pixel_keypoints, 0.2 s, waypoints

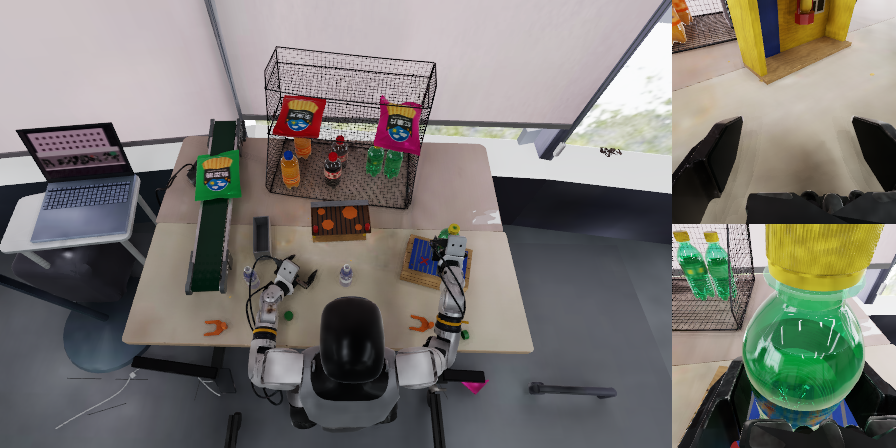R 327 47 1120, 12 -62 78, 99 12 -6, 58. L -101 128 1198, 53 -54 65, 83 51 -24, 82. Camera 1126, 2 -51 -86

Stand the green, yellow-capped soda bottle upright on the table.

R614567499604522498616524500
